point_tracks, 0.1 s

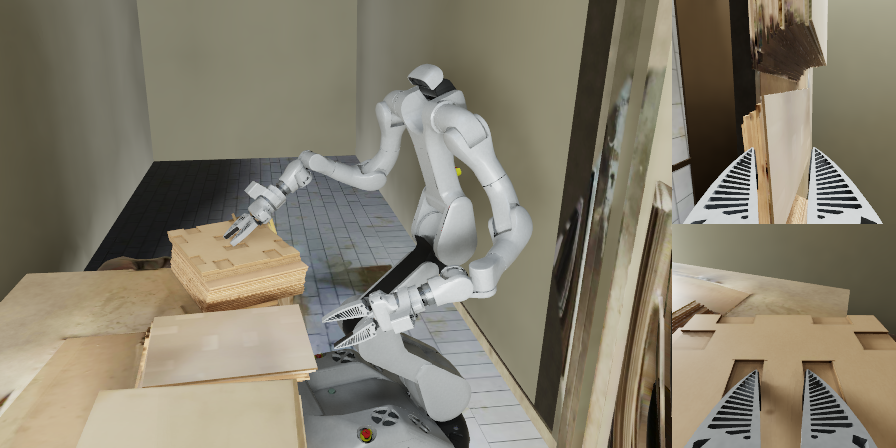R -367 51 2100, -69 70 -17, -50 -30 82, 59. L -6 274 1528, -93 37 7, -37 -86 -34, 71. Base. Camera 912, 0 -94 -34
0: (255.7, 214.5, 2.120)
1: (235.2, 242.1, 2.068)
2: (227.2, 234.9, 2.132)
10: (377.4, 314.5, 1.520)
11: (326.8, 317.2, 1.513)
12: (340.1, 345.8, 1.544)
base: (0.000, 0.000, 0.000)

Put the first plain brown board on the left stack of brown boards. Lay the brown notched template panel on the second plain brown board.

0: (255.6, 214.4, 2.120)
1: (235.6, 242.4, 2.064)
2: (226.7, 234.4, 2.137)
10: (377.3, 314.5, 1.521)
11: (326.6, 317.0, 1.513)
12: (340.2, 345.9, 1.545)
